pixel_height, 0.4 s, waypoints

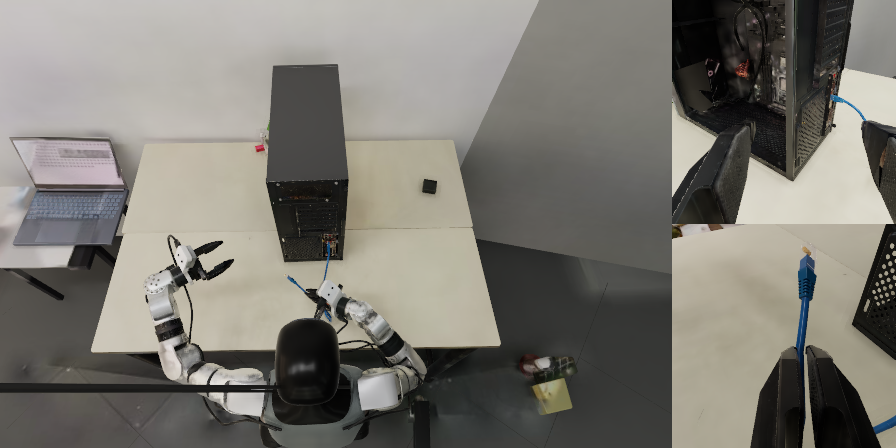R -60 1046 390, -84 31 45, 47 0 88, 4. L -272 903 444, 81 7 58, 59 -1 -81, 58. Camera 1160, 1 86 51, 100 -2 0

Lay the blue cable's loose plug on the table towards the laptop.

R265298051492476481496 L224253258500500500500
